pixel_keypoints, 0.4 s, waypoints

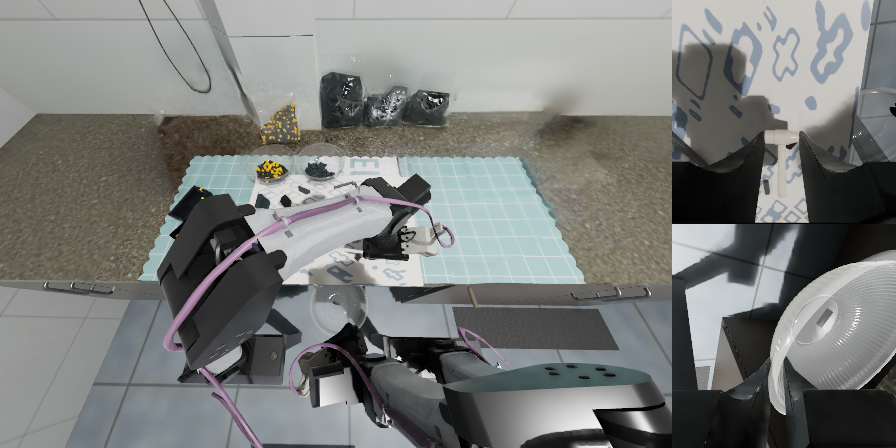R 32 292 557, -30 6 95, -31 -95 -4, 9. L 101 75 537, 28 47 84, -12 88 -46, 31. Camera 561, -1 -45 -89

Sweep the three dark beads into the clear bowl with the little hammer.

R530692500513661500510651500 L536505566544549542548528532
